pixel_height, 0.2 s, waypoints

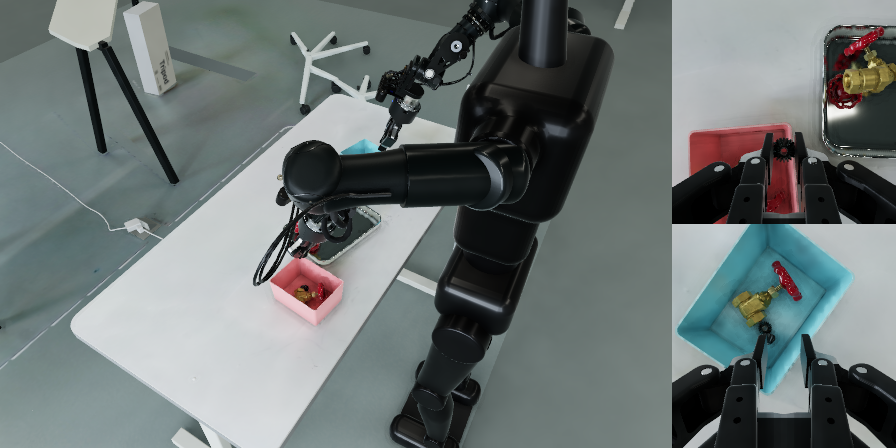R 120 855 1188, -35 93 13, 22 -6 97, 29. L -94 856 779, -30 91 27, 69 1 72, 20. Camera 956, -1 70 71, 100 2 0

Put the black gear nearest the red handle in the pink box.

R386144100500531513499 L293263095502489501480
